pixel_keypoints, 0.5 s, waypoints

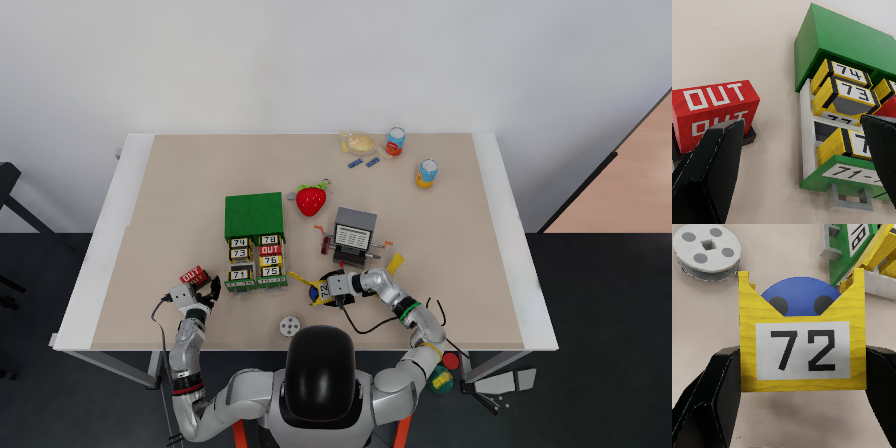R -30 186 1105, -82 28 50, -18 -96 23, 62. L -346 154 1062, -4 -66 75, 93 -30 -22, 65. Camera 1107, 2 -51 -86

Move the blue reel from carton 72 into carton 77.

R524584505487613501483573494 L383654494410591484390600497
